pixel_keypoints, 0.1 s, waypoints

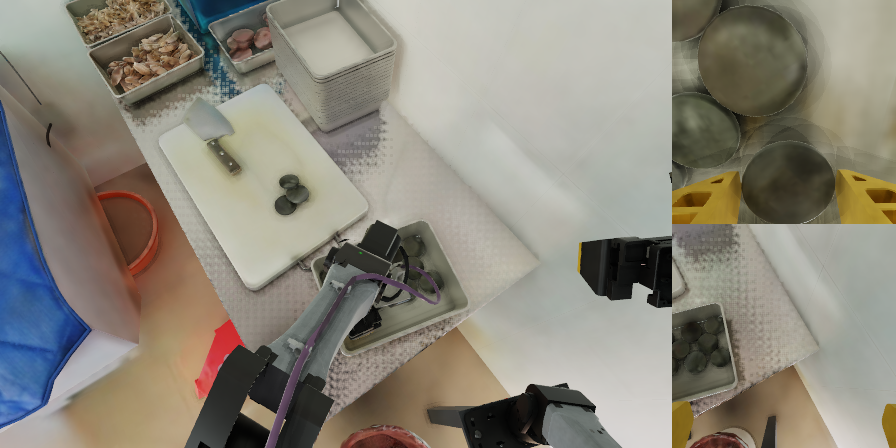R 336 25 424, -1 -25 97, 100 -9 -2, 93. L 34 167 717, 2 43 90, 39 83 -40, 44. Camera 750, 0 -44 -90

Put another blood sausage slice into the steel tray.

R887599499748540499848526500 L519611509523657508510615505
